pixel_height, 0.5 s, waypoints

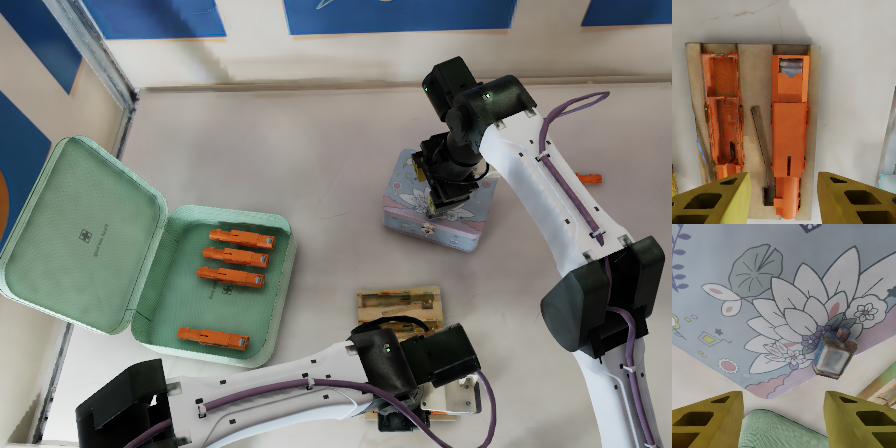R 80 732 430, -28 96 10, 32 19 -93, 39. L 32 787 116, 16 99 1, 0 1 -100, 33. Camera 856, -8 89 46, 100 10 0

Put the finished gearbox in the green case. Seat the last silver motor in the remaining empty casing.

R431194119495502500500 L414402067499502498500
